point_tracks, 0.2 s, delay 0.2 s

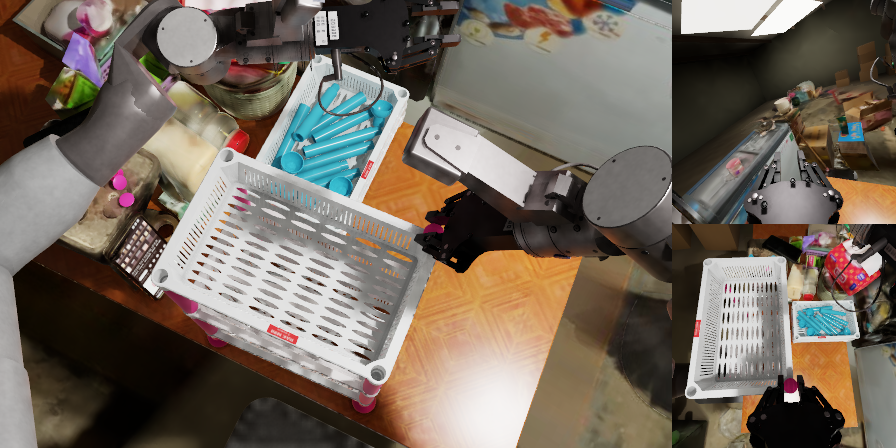R 100 6 673, -49 6 87, 45 -84 31, 19. L 114 -205 660, 100 -5 -1, 5 100 -1, 25. Camera 1018, 0 -34 -94
0: (515.2, 222.6, 0.569)
1: (423.9, 245.5, 0.667)
2: (438.9, 213.8, 0.679)
10: (330.8, 30.8, 0.661)
11: (448.3, 46.4, 0.659)
12: (446.0, 2.5, 0.660)

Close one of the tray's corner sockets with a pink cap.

0: (515.9, 228.4, 0.571)
1: (428.8, 241.6, 0.672)
2: (436.4, 225.4, 0.678)
10: (330.7, 30.8, 0.661)
11: (448.3, 47.1, 0.659)
12: (446.0, 2.0, 0.660)
